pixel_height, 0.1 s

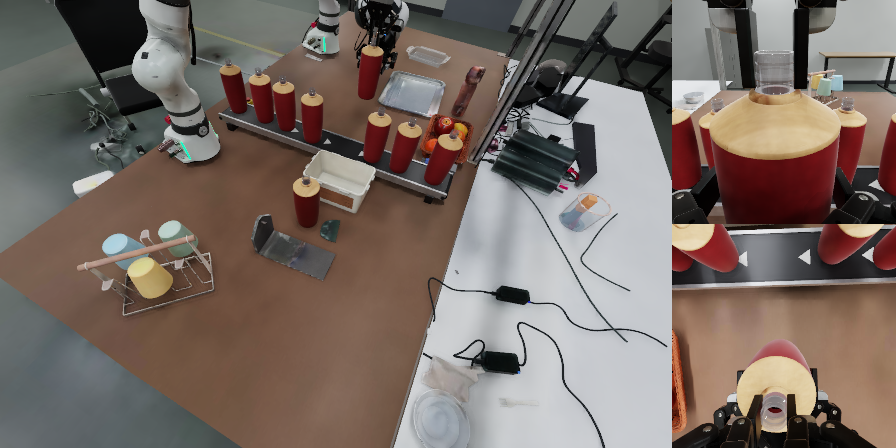R 156 403 1087, 0 100 0, -91 0 42, 23. L 154 495 1079, -41 26 -87, -90 0 43, 88. Camera 772, 5 81 59, 100 -6 0

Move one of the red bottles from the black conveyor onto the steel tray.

R374041369500500500477 L370069277500500500460
